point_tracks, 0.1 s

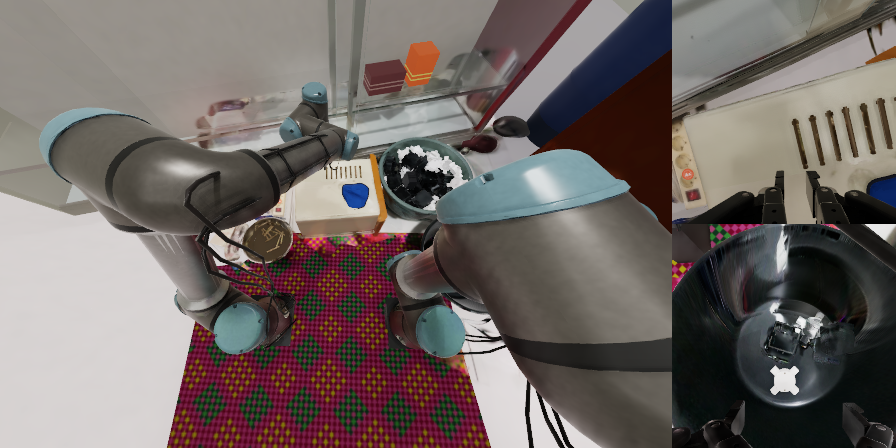R 587 105 658, 1 38 92, 10 -92 38, 87. L -61 -255 828, 1 41 91, 98 18 -9, 23. Camera 747, -1 -38 -93
0: (536.9, 244.3, 0.547)
1: (507.2, 269.5, 0.638)
2: (499.9, 239.4, 0.679)
10: (319.8, 144.3, 0.718)
11: (327.0, 166.8, 0.826)
12: (317.4, 165.3, 0.830)

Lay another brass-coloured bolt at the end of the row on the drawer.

0: (537.0, 244.2, 0.547)
1: (507.3, 269.5, 0.638)
2: (500.0, 239.4, 0.679)
10: (310.5, 138.8, 0.658)
11: (319.3, 163.2, 0.767)
12: (309.4, 161.1, 0.772)
